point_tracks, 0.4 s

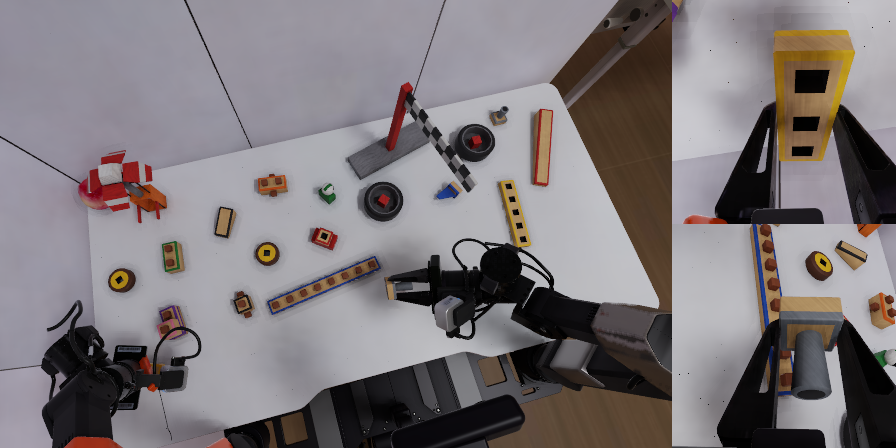R 108 116 675, -95 7 30, -17 -94 -31, 31. L -390 291 726, -25 26 93, -3 96 -28, 31. Camera 823, 0 -28 -96
0: (464.5, 286.3, 0.639)
1: (396.8, 299.7, 0.683)
2: (393.5, 275.2, 0.668)
10: (119.6, 380.0, 0.614)
11: (135.0, 386.2, 0.719)
12: (139.7, 358.3, 0.733)

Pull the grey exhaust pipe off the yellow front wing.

0: (464.5, 286.4, 0.639)
1: (395.7, 292.5, 0.678)
2: (394.4, 282.8, 0.672)
10: (124.5, 380.9, 0.630)
11: (140.9, 378.9, 0.739)
12: (142.5, 368.2, 0.744)
